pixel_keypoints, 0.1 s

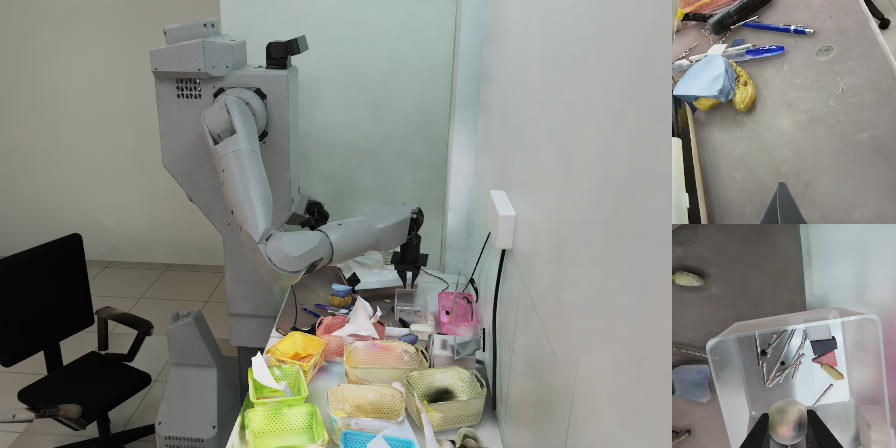R 213 177 1814, 2 90 44, 97 8 -21, 16. L -57 112 2045, 3 71 -71, -91 31 27, 0. Camera 883, 0 -94 -34

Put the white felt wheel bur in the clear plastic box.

R574540502567593501576595502 L482512500480552500486549500
